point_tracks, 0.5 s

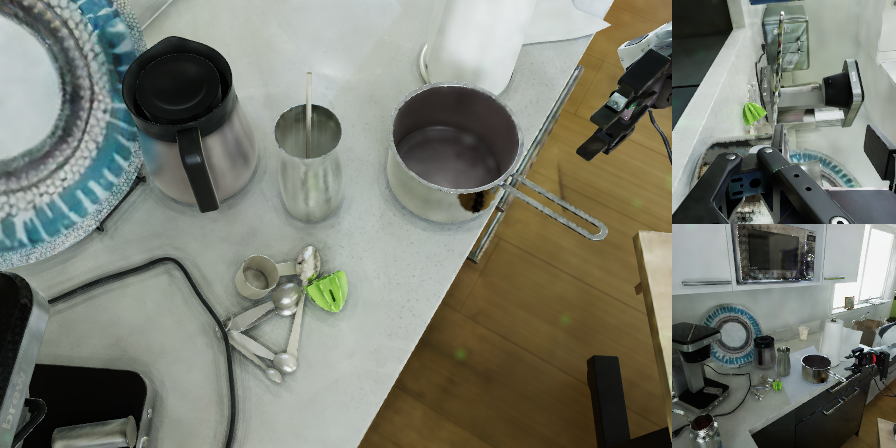R 309 -104 729, -75 60 -28, -8 -51 -86, 61. Camera 745, 0 -45 -89
0: (653.2, 83.3, 0.763)
1: (584.4, 157.1, 0.764)
2: (603.3, 114.9, 0.694)

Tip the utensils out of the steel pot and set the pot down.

0: (661.4, 78.6, 0.751)
1: (592.6, 155.4, 0.754)
2: (610.1, 112.8, 0.685)
